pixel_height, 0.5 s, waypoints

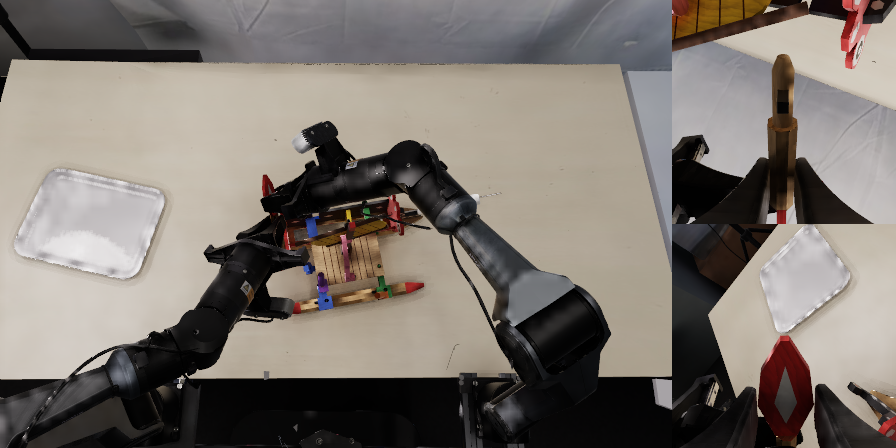R -77 679 289, -86 52 2, 40 63 67, 30. L -81 709 257, 33 45 83, -90 41 14, 11. Camera 933, 2 94 34, 100 -2 0

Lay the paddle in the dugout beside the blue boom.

R286196262500500500510 L275225225500500500489
